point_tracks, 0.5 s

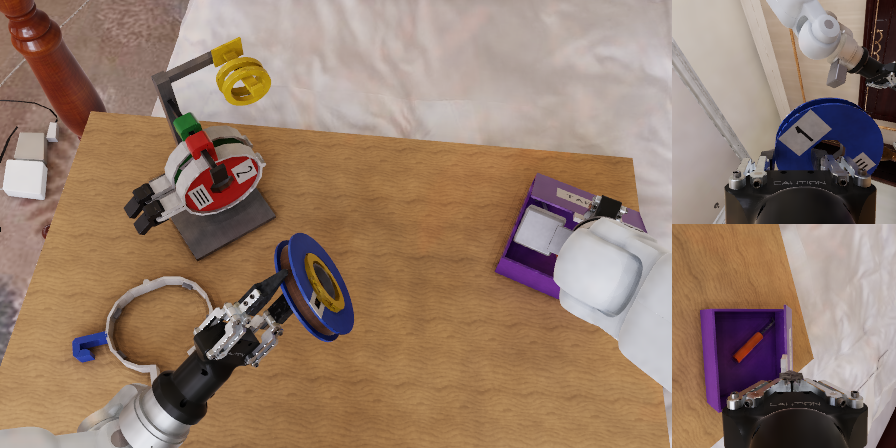R 351 -7 903, 31 -18 93, 34 -89 -29, 0. L -49 63 708, 68 -71 -15, 47 28 84, 43. Camera 1076, 0 -48 -88
0: (596.5, 236.0, 0.791)
1: (588.0, 225.1, 0.906)
2: (594.6, 212.1, 0.900)
10: (217.4, 358.4, 0.726)
11: (305.4, 288.0, 0.735)
12: (274.4, 275.9, 0.682)

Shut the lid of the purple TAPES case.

0: (575.1, 276.8, 0.818)
1: (569.0, 262.2, 0.933)
2: (575.2, 249.7, 0.928)
10: (217.4, 358.4, 0.726)
11: (295.3, 284.1, 0.717)
12: (285.4, 280.3, 0.700)
